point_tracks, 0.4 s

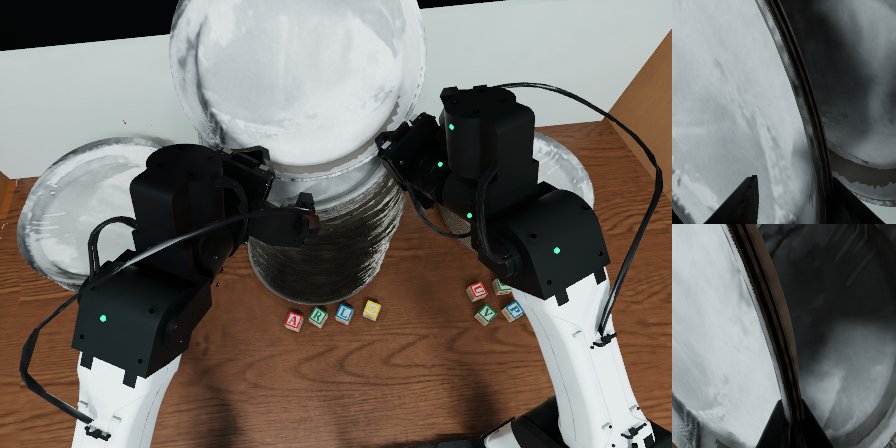R 62 -106 532, -47 -47 75, 53 53 66, 4. L -99 -75 521, 20 -60 77, -37 68 63, 32. Camera 912, -2 -46 -89
0: (448.2, 177.1, 0.442)
1: (380.3, 134.7, 0.524)
2: (389.0, 147.3, 0.540)
10: (216.7, 221.0, 0.428)
11: (251.8, 179.0, 0.537)
12: (262.2, 147.0, 0.505)

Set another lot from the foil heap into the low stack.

0: (448.5, 176.5, 0.443)
1: (381.9, 134.3, 0.526)
2: (388.6, 145.3, 0.539)
10: (202.0, 241.2, 0.404)
11: (241.8, 193.5, 0.514)
12: (252.3, 160.2, 0.481)
